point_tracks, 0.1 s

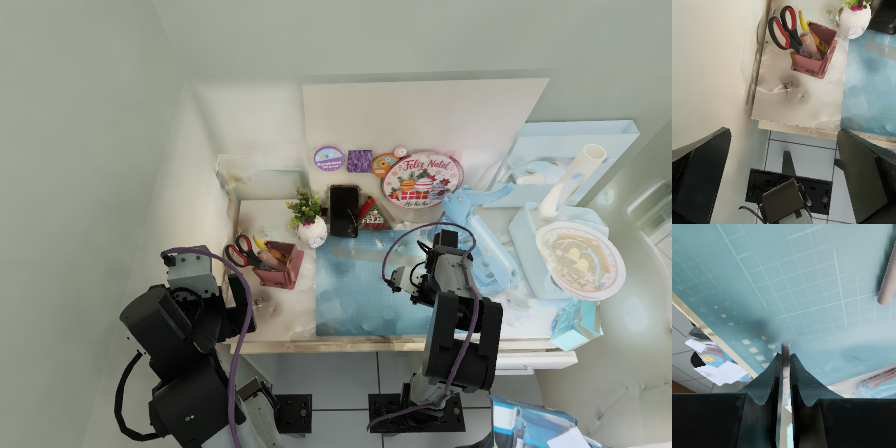R 269 215 980, 2 53 85, 34 -80 49, 5. L -204 136 662, -12 -41 90, 99 -14 6, 87. Camera 985, -2 -51 -86
0: (453.5, 290.8, 0.879)
1: (441.4, 313.8, 0.974)
2: (443.4, 304.6, 0.987)
10: (202.7, 353.7, 0.554)
11: (247.8, 298.6, 0.666)
12: (184.7, 308.5, 0.659)

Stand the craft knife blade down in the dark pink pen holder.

0: (455.6, 287.0, 0.863)
1: (443.4, 309.4, 0.960)
2: (445.0, 302.1, 0.970)
10: (202.7, 353.6, 0.554)
11: (247.9, 298.6, 0.666)
12: (184.8, 308.4, 0.659)
